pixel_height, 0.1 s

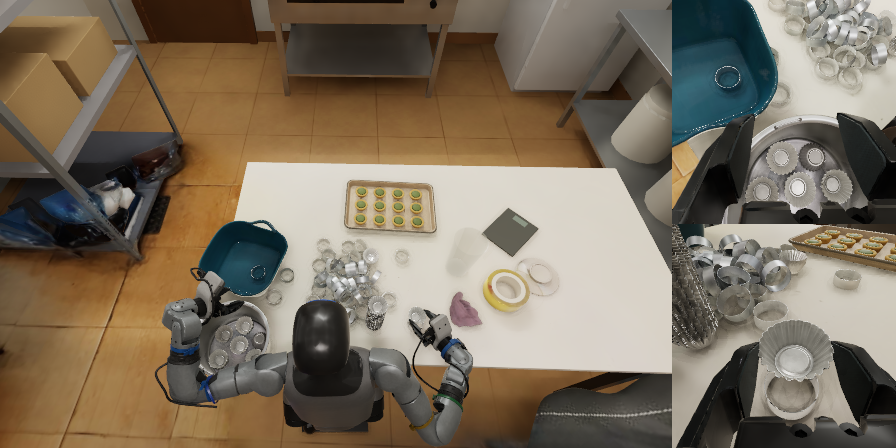R 238 1062 373, -51 28 81, 84 -1 54, 51. L -284 918 381, 54 65 54, 77 -12 -63, 58. Camera 1123, -1 83 56, 100 1 0

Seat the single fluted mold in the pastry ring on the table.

R420320058498502500489 L233299202496501504502
